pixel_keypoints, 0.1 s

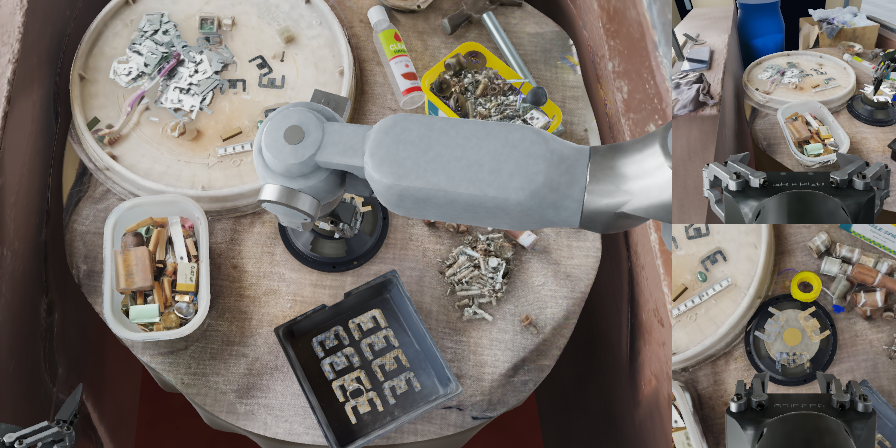R -18 1 1010, 5 23 97, 95 29 -11, 57. L -319 160 832, 15 -52 84, 98 18 -7, 102. Camera 1024, 0 -39 -92

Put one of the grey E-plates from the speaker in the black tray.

R480468505457490504516517504
